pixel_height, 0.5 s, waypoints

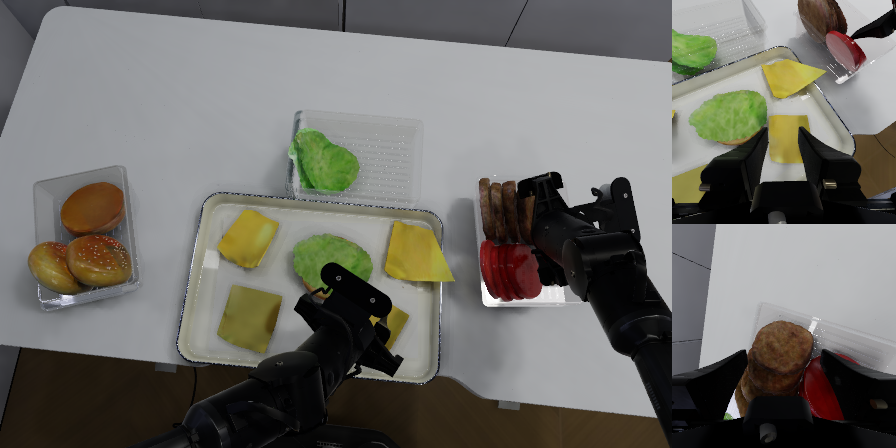R 295 690 243, 8 86 51, 29 46 -84, 98. L 47 689 111, 37 80 46, 83 -6 -56, 40. Camera 759, 1 95 33, 100 -1 0

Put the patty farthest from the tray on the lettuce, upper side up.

R538221070500500500501 L374323062500502497501
